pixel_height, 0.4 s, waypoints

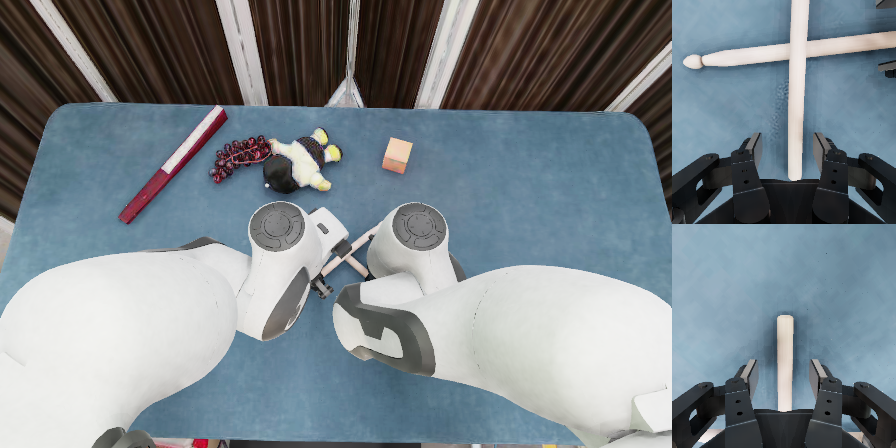R 97 846 224, -5 100 6, -67 1 -74, 46. L -37 838 227, 8 99 8, 66 0 -75, 46. Camera 880, 2 93 37, 100 -2 0

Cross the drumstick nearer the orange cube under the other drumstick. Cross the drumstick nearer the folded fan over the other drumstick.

R395267144499500500539 L296266147499500500539
